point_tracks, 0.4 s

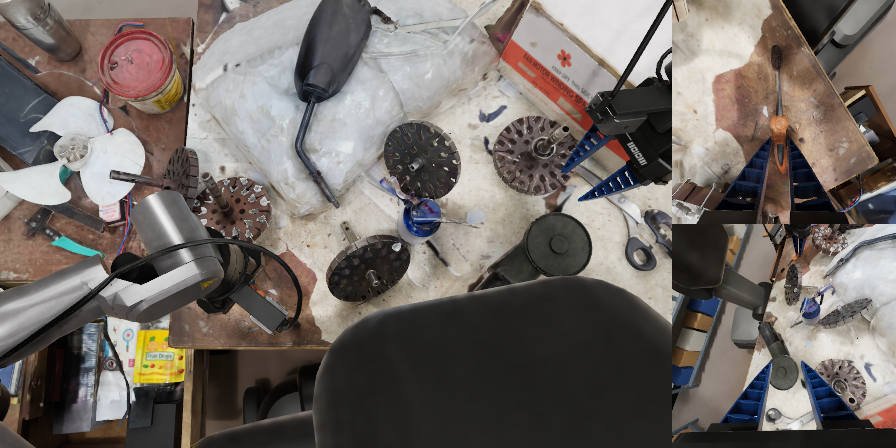R 318 -56 639, -44 53 73, -27 -85 46, 41. L -154 107 832, 13 29 95, -61 78 -15, 20. Camera 863, 0 -20 -98
0: (665.2, 117.7, 0.551)
1: (591.9, 200.4, 0.625)
2: (568.6, 162.2, 0.653)
10: (219.8, 272.7, 0.719)
11: (237.6, 296.1, 0.829)
12: (252.7, 277.4, 0.835)

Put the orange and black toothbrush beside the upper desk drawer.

0: (665.2, 117.8, 0.551)
1: (592.1, 200.7, 0.625)
2: (568.5, 162.1, 0.653)
10: (178.8, 291.4, 0.713)
11: (206.1, 307.5, 0.825)
12: (213.8, 298.1, 0.828)
